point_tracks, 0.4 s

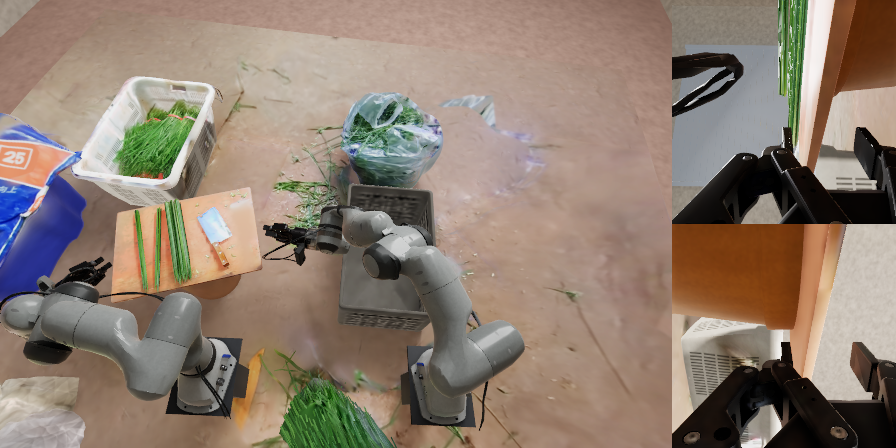R -285 27 1411, -98 -17 8, 2 -48 -88, 49. L -900 150 1333, 71 -62 35, -1 48 88, 50. Camera 1638, 2 -48 -88
0: (295.2, 235.7, 1.402)
1: (268.2, 234.4, 1.441)
2: (265.5, 226.6, 1.380)
10: (74.8, 283.5, 1.291)
11: (109.8, 265.9, 1.363)
12: (99.4, 259.1, 1.302)

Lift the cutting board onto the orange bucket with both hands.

done
